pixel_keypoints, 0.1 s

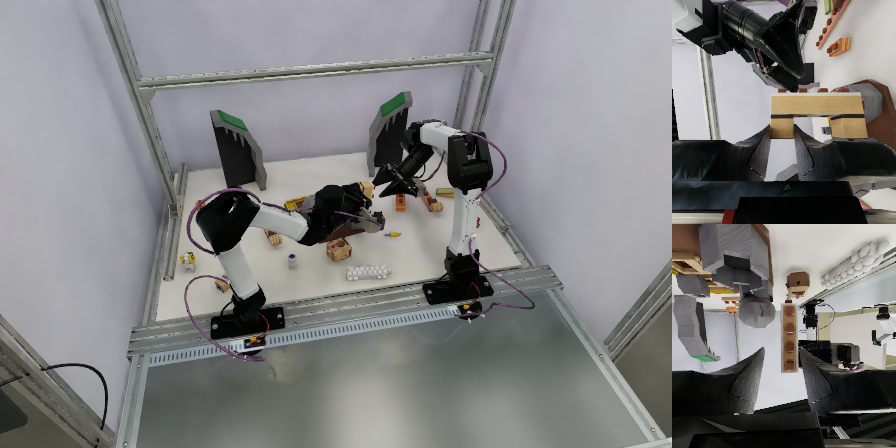R 132 -106 1299, -64 72 26, 41 61 -68, 53. L 62 -100 1239, 62 -45 65, -9 78 63, 31. Camera 999, 0 -73 -69

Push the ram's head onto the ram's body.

R568402489535433490548456486 L494475495517448486518439501
